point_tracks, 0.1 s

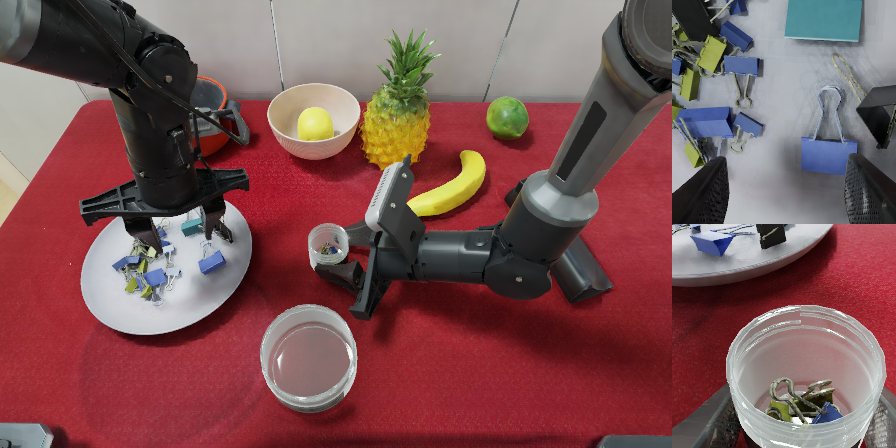R -4 39 507, -84 1 55, 35 -75 56, 51. L -186 13 463, -15 61 78, 89 -25 37, 49. Camera 458, -1 -59 -81
0: (419.6, 256.7, 0.442)
1: (323.0, 275.5, 0.488)
2: (342.2, 232.9, 0.527)
10: (162.6, 161.2, 0.370)
11: (211.6, 227.4, 0.476)
12: (151.8, 242.3, 0.450)

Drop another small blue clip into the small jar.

0: (419.6, 256.8, 0.442)
1: (323.6, 274.3, 0.489)
2: (341.6, 234.0, 0.526)
10: (149.3, 153.4, 0.372)
11: (199.0, 220.6, 0.479)
12: (138.2, 233.7, 0.452)
